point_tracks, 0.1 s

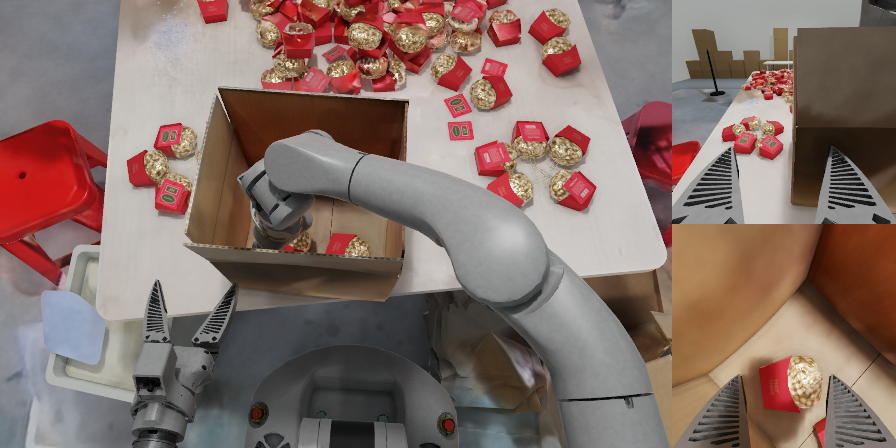R -107 31 973, -8 23 97, 78 -59 21, 107. L -233 107 806, 3 -75 66, 100 2 -2, 119. Camera 979, -2 -36 -93
0: (281.2, 226.1, 0.856)
1: (257.2, 258.7, 0.960)
2: (307.7, 221.0, 0.986)
10: (179.0, 354.8, 0.727)
11: (238.0, 289.0, 0.805)
12: (155.1, 287.0, 0.808)

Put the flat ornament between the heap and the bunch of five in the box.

0: (286.5, 209.2, 0.804)
1: (258.3, 242.5, 0.908)
2: (312.2, 203.4, 0.934)
